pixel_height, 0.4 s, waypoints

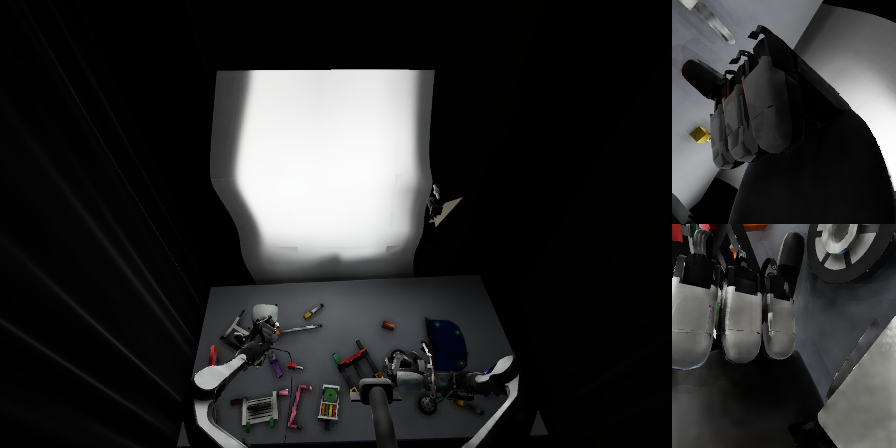R 212 1169 477, -17 70 69, 97 -1 24, 69, tips 28 123 76, 31 29 84, 25 75 10, 40 75 -2, 55 74 -17. L -266 1171 582, 48 88 9, -17 0 99, 28, tips 35 -101 69, 35 -46 71, 16 -73 11, 30 -72 -4, 44 -72 -18. Camera 1193, -1 71 71, 100 2 0

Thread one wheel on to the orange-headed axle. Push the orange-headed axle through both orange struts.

R399358016498499501506t500500500i500500500 L273333012500500500506t500501500i500499499
